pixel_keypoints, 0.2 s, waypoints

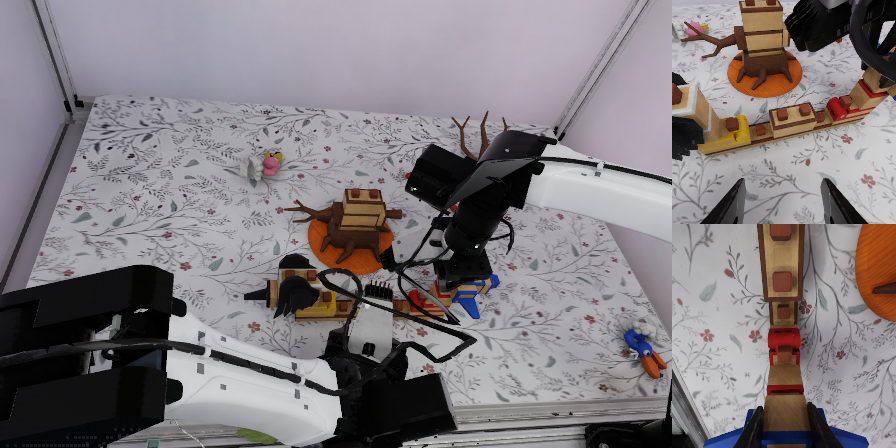R 169 85 733, -11 62 77, -8 -78 62, 31. L 41 158 656, 9 -30 95, 98 19 -4, 53. Camera 699, 15 -62 -77

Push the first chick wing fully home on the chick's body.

R625521523606607522601576512 L525749500556675500502659500
